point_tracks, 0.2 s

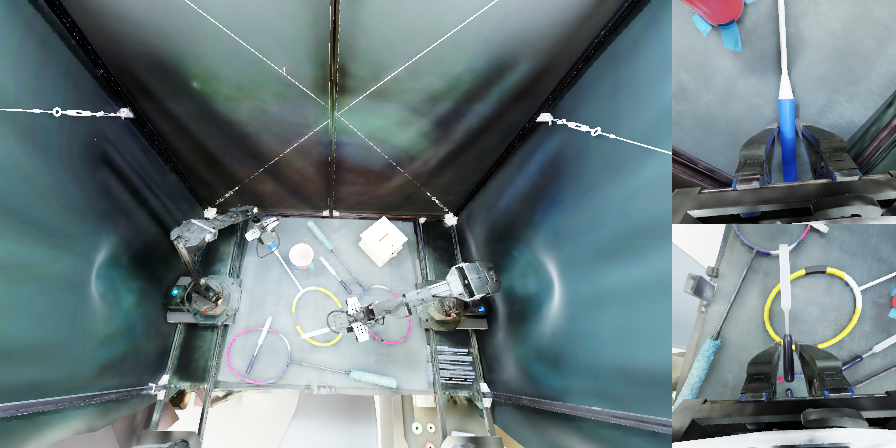R 28 388 1081, -54 48 69, -25 -88 41, 17. L -312 84 1321, 18 66 73, -81 52 -27, 23. Camera 1242, 2 -45 -89
0: (362.4, 317.3, 0.998)
1: (344.7, 330.0, 1.073)
2: (342.2, 320.1, 1.088)
10: (259.7, 225.1, 1.233)
11: (265.5, 244.3, 1.315)
12: (273.4, 239.4, 1.326)

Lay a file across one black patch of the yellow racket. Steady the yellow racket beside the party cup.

0: (347.1, 305.0, 1.019)
1: (329.8, 318.1, 1.091)
2: (328.3, 313.0, 1.100)
10: (259.7, 225.1, 1.233)
11: (267.6, 243.0, 1.318)
12: (271.3, 240.7, 1.323)
